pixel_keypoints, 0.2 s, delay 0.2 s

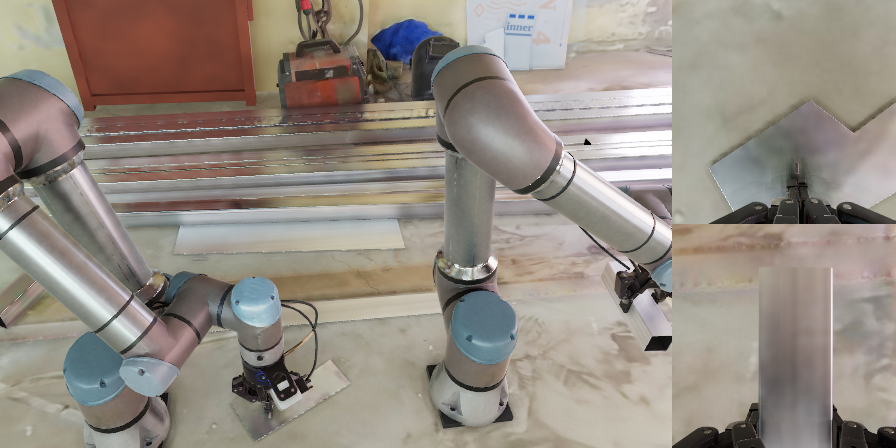R 630 170 1194, -1 77 64, 100 -3 4, 52. L -129 350 1110, 0 76 64, 100 -5 7, 3. Camera 1000, 0 -77 -64

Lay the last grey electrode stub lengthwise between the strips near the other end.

R821560500792623501807621500 L428705487438761488429762488
